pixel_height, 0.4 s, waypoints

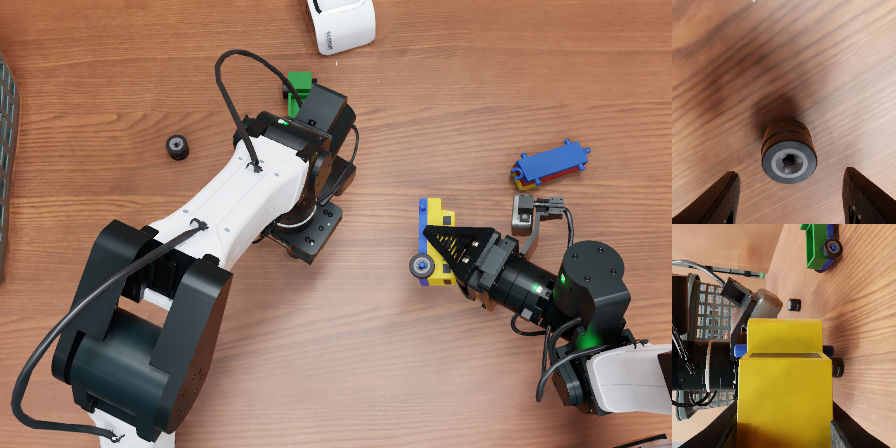R 127 799 261, -81 21 54, 24 97 -1, 32. L -35 867 287, 0 100 0, 85 0 -53, 45. Camera 916, 2 94 33, 100 -2 0

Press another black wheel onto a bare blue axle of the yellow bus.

R435241118500500500468 L296242033499500500500
